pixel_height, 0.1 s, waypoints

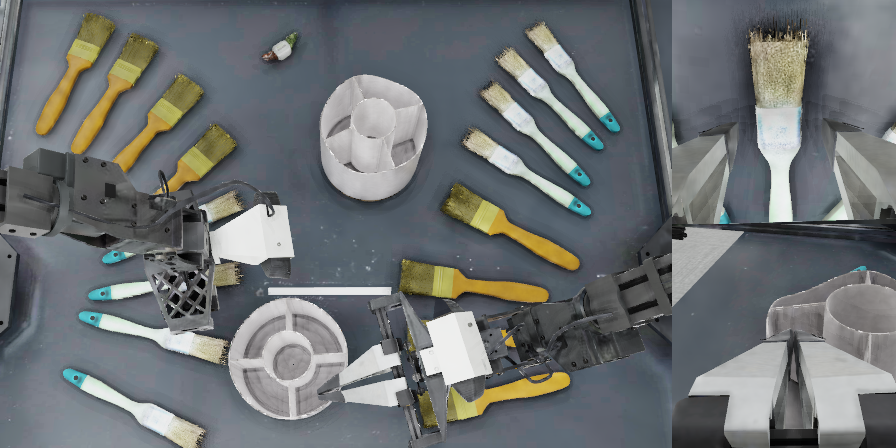R -6 710 29, -96 13 -26, -26 0 96, 0. L -173 793 165, -6 100 -1, 17 0 -99, 47. Camera 822, 0 96 28, 100 0 0

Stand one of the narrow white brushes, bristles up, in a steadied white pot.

R339390085501500492500 L195278013500500502501
